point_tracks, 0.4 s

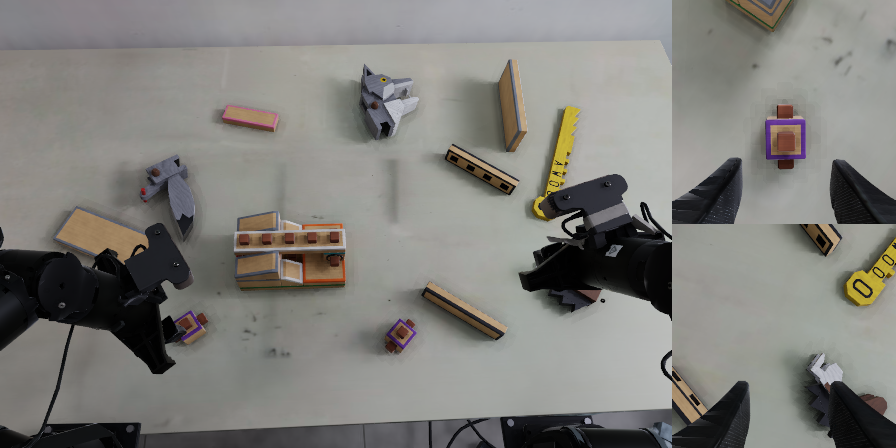R 282 37 614, -7 -3 100, 95 -30 6, 41. L -219 118 625, 20 31 93, 56 74 -37, 50. Camera 717, 2 -44 -90
0: (622.4, 263.9, 0.494)
1: (537.4, 260.4, 0.612)
2: (582.6, 245.7, 0.615)
10: (105.7, 301.1, 0.514)
11: (177.7, 338.5, 0.613)
12: (153.9, 294.3, 0.638)

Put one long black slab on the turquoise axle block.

0: (588.8, 266.4, 0.511)
1: (508.0, 278.4, 0.624)
2: (545.6, 253.6, 0.635)
10: (119.4, 313.9, 0.541)
11: (186.0, 345.1, 0.642)
12: (160.6, 302.6, 0.666)
